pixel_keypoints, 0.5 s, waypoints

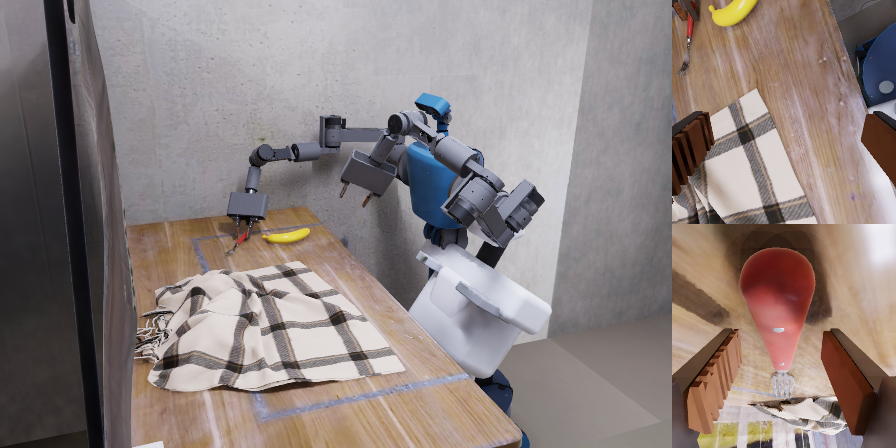R -328 38 2087, -13 94 -31, 98 7 -20, 37. L 53 -77 1777, -38 65 66, 91 37 17, 68. Camera 771, 0 -94 -34

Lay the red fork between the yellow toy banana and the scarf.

R413471501405517499410518503 L534419500532471500503453500
